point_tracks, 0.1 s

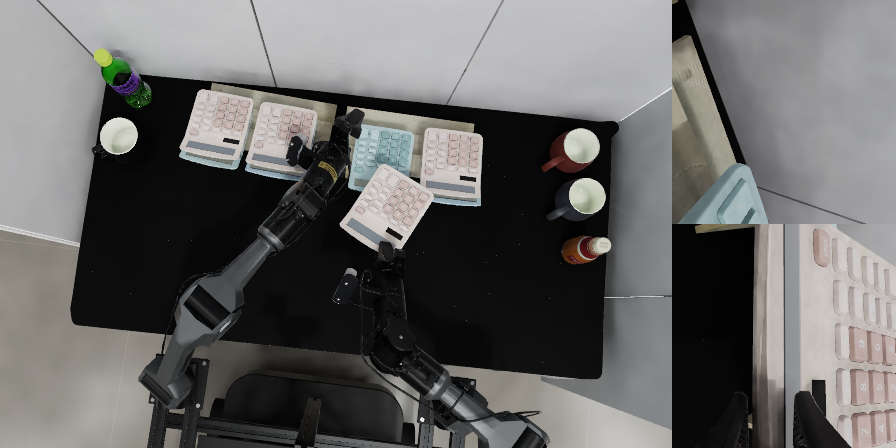R 89 51 1151, -2 -70 72, 28 -69 -66, 15. L 29 -188 1257, 41 -68 61, 25 -56 -79, 99. Camera 1394, 0 -13 -99
0: (388.1, 301.0, 1.064)
1: (380.2, 257.0, 1.162)
2: (386.3, 244.8, 1.139)
10: (325.6, 168.9, 1.183)
11: (357.8, 112.0, 1.210)
12: (342.5, 151.5, 1.303)

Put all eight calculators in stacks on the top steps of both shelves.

0: (396.3, 285.1, 1.055)
1: (388.0, 241.3, 1.151)
2: (391.1, 233.7, 1.138)
10: (326.6, 170.1, 1.194)
11: (357.9, 114.4, 1.225)
12: (342.0, 154.7, 1.316)
